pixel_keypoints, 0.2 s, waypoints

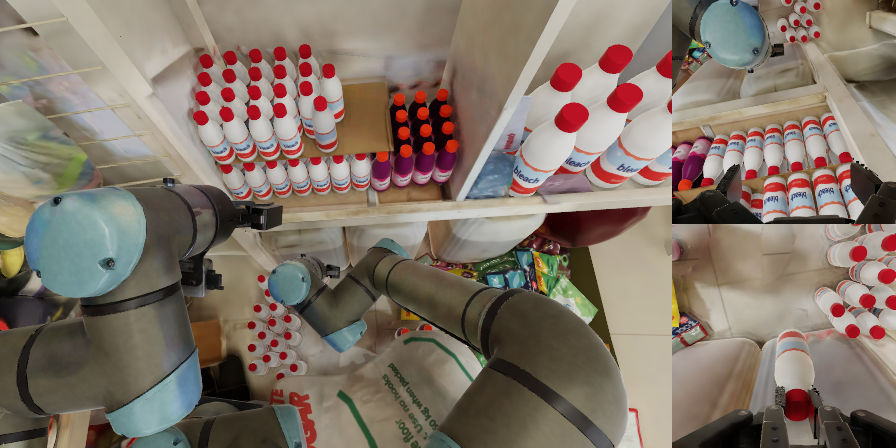R -48 111 975, 10 2 99, -99 -6 10, 21. L -142 -25 573, 12 -13 98, -99 -9 10, 87. Camera 1252, -7 -36 -93

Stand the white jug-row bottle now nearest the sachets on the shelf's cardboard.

R485566415496559427488558425 L371488500372470500442480500
